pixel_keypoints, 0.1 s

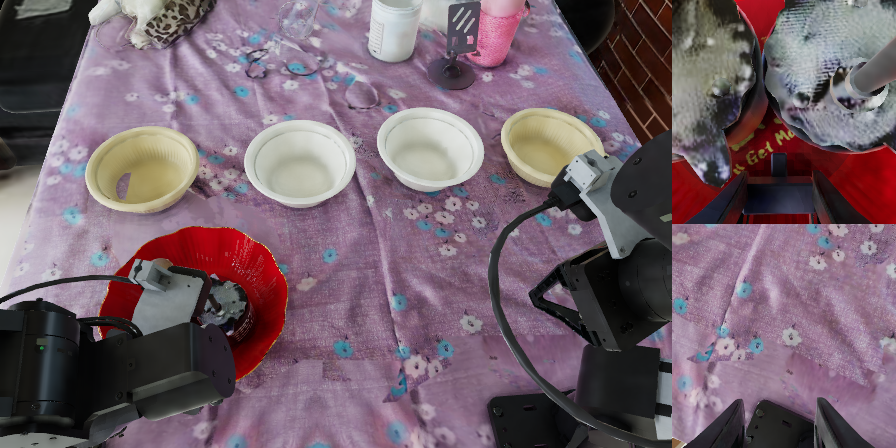R 198 58 422, -31 19 93, 87 -35 36, 37. L -164 144 531, 9 6 99, 98 14 -10, 31. Camera 557, 4 -56 -83

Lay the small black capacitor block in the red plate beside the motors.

R853579500700613502740579498 L304736517362699517345694510
